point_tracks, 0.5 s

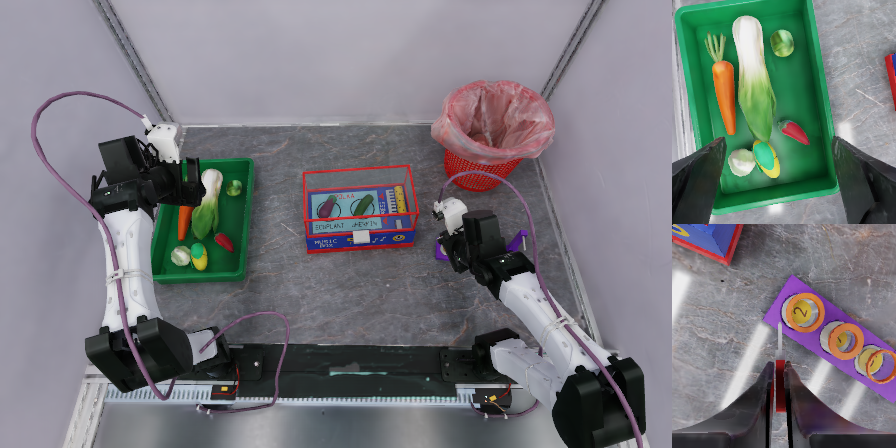R 280 68 932, -15 -18 97, 88 -47 5, 7. L -331 -81 850, 12 -34 93, 99 11 -9, 81. Camera 949, -3 -49 -87
0: (478.1, 267.0, 0.815)
1: (447.9, 255.2, 0.931)
2: (457.5, 249.9, 0.932)
10: (153.7, 203.1, 0.738)
11: (206.5, 189.4, 0.846)
12: (162.6, 184.7, 0.855)

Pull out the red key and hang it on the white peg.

0: (513.3, 250.9, 0.799)
1: (477.9, 259.7, 0.911)
2: (481.7, 252.8, 0.916)
10: (153.8, 203.0, 0.738)
11: (206.6, 189.3, 0.846)
12: (162.6, 184.7, 0.855)
